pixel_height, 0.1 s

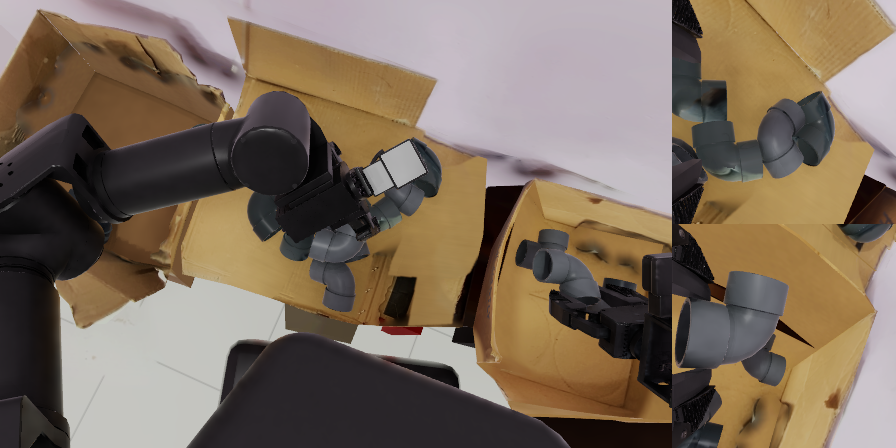R 402 750 72, -6 87 48, 100 1 10, 60. L 32 715 244, 21 89 40, 47 27 -84, 82. Camera 864, 0 97 24, 100 0 0

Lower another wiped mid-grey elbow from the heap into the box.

R571296082501502500459 L368200130498499500501
